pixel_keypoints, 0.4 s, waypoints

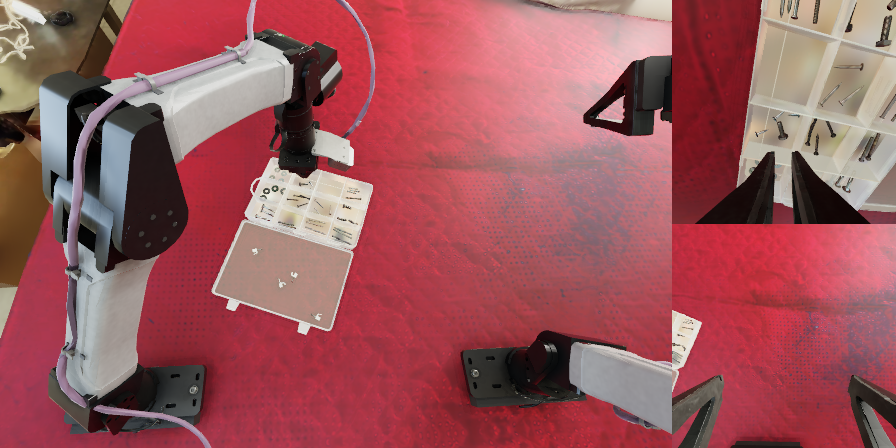R 345 -127 329, -5 -9 99, 100 -6 4, 90. L -66 -110 587, -1 39 92, -5 92 -39, 12. Camera 562, 2 -40 -92

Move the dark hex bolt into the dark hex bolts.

R910266500 L463353524470426513468411511
